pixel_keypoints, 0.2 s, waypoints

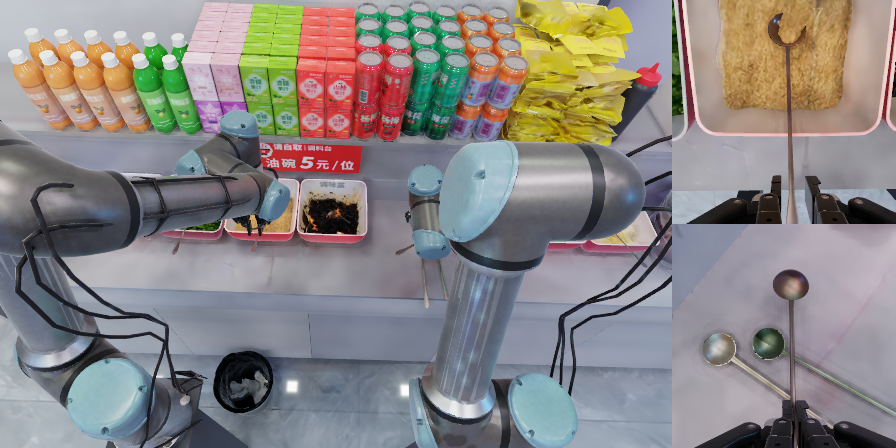R 245 43 1161, 17 45 88, 54 70 -46, 5. L -208 15 1066, -2 72 70, 100 4 0, 23. Camera 1052, 3 -56 -83

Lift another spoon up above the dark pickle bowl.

R587492495584518494588524497 L415457497432509500413509500
